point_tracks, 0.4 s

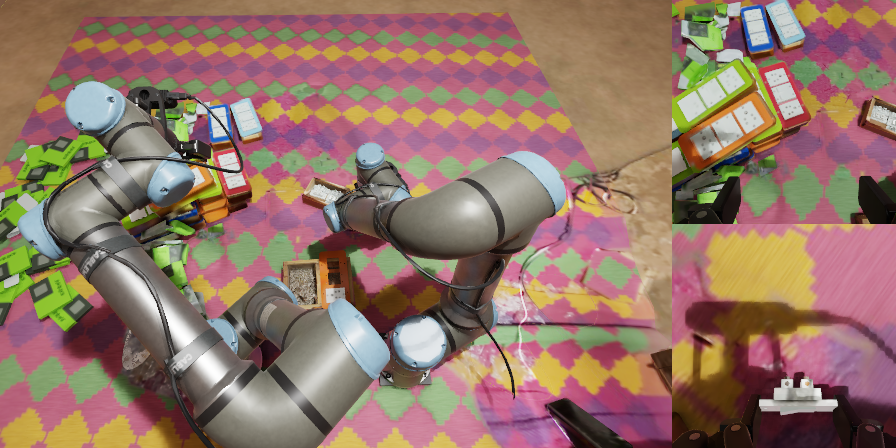R 120 -49 1215, 13 41 90, 59 70 -40, 56. L -340 -149 821, 2 3 100, 100 -2 -2, 87. Camera 1059, 0 -50 -87
0: (370.4, 191.8, 1.107)
1: (364.8, 201.8, 1.231)
2: (379.1, 217.4, 1.200)
10: (158.9, 144.9, 0.701)
11: (209.2, 157.6, 0.820)
12: (162.1, 158.6, 0.821)

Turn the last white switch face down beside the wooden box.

0: (369.9, 193.4, 1.111)
1: (367.8, 206.4, 1.228)
2: (375.8, 214.9, 1.211)
10: (158.9, 144.9, 0.701)
11: (209.3, 157.5, 0.820)
12: (162.1, 158.6, 0.821)
